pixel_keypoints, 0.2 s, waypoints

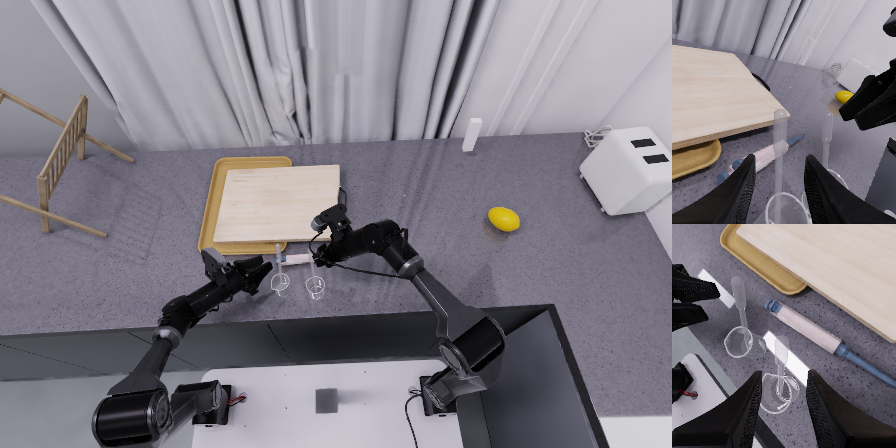R -33 76 889, -58 26 77, 67 -39 64, 34. L -184 100 906, 74 -45 51, 66 31 -69, 36. Camera 950, -1 -52 -86

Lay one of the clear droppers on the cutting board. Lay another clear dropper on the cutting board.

R515529503477552499494537505 L386595503433564506424553500
